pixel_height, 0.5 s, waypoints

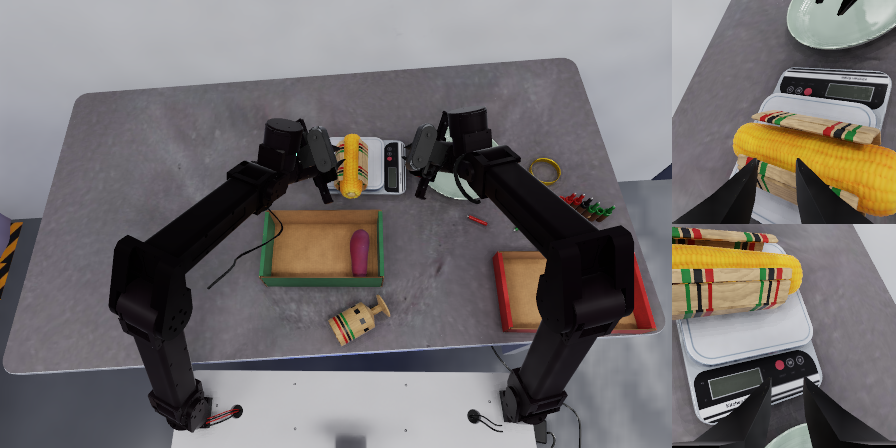R 112 745 489, -53 66 53, 34 -41 85, 19. L -36 733 482, 61 58 55, 31 46 -83, 22. Camera 878, -5 91 41, 100 5 0

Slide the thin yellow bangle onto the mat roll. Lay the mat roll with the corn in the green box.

R452153129476549503522 L340159143481449488523
